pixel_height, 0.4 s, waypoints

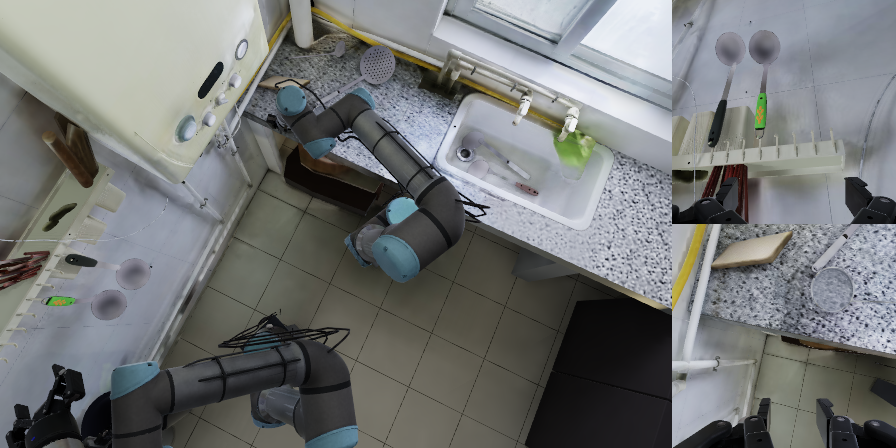R -152 1324 578, -12 98 14, 96 15 -24, 42. L -557 871 -129, -62 57 53, -65 0 -76, 88. Camera 1764, 0 98 20, 100 0 0

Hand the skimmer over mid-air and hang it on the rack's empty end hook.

R320101344481553490501 L040386893
